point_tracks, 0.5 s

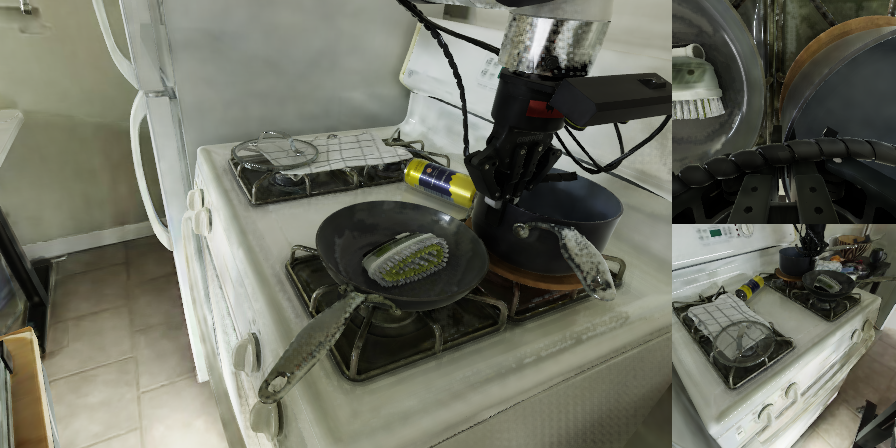R 198 -13 490, -5 85 53, 90 -19 39, 6. Camera 354, 4 -85 -53
0: (527.4, 117.4, 0.426)
1: (489.5, 215.7, 0.485)
2: (505.0, 211.9, 0.495)

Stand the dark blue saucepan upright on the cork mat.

0: (530.2, 112.0, 0.427)
1: (494.3, 210.3, 0.487)
2: (506.3, 207.4, 0.495)
